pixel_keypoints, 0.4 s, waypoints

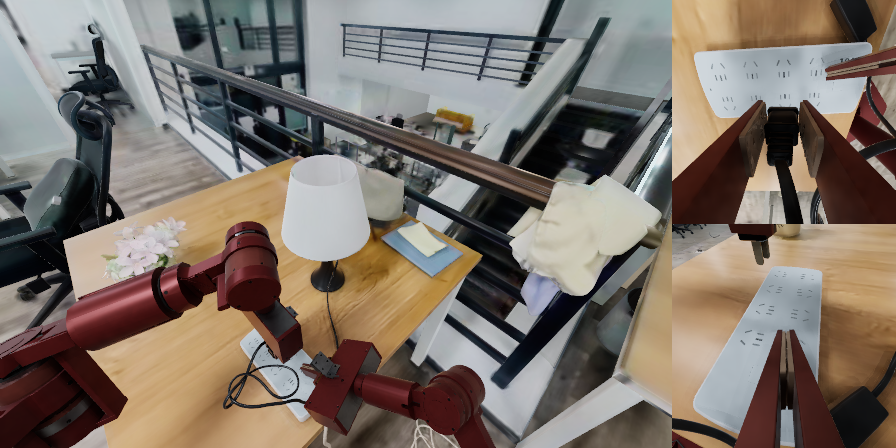R -57 302 564, -71 18 68, 51 -54 67, 0. L -121 244 546, -1 78 63, 69 46 -56, 23. Base. Camera 647, 1 -78 -63

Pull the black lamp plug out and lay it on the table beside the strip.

R588737375530720412536707412 L431629497442686509437676486 B500500500
